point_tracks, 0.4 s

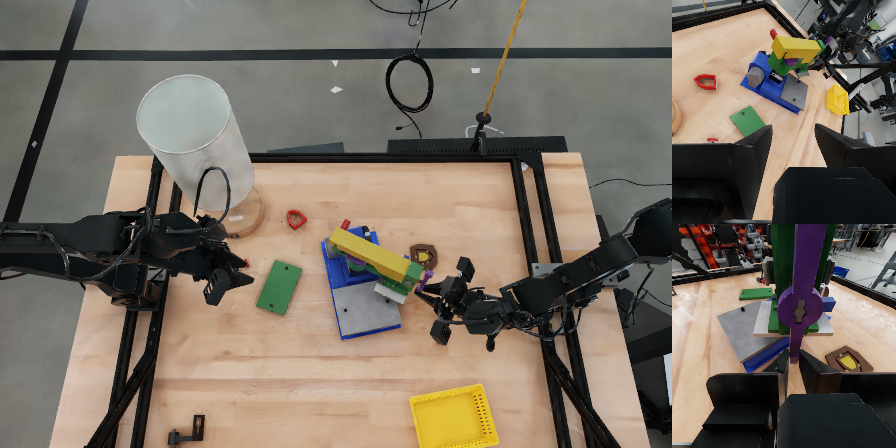R 183 145 999, -77 -14 62, 44 -83 36, 9. L -172 90 875, 76 27 59, 40 51 -76, 45. Camera 1049, -1 -40 -92
0: (475.5, 306.1, 0.925)
1: (419.2, 298.0, 0.994)
2: (424.3, 286.0, 1.005)
10: (183.1, 257.2, 0.805)
11: (248.7, 282.4, 0.851)
12: (240.0, 261.9, 0.900)

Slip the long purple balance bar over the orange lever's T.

0: (472.1, 305.7, 0.922)
1: (417.8, 293.2, 0.996)
2: (421.5, 284.8, 1.001)
10: (183.0, 257.1, 0.805)
11: (248.8, 282.6, 0.850)
12: (240.0, 261.8, 0.900)
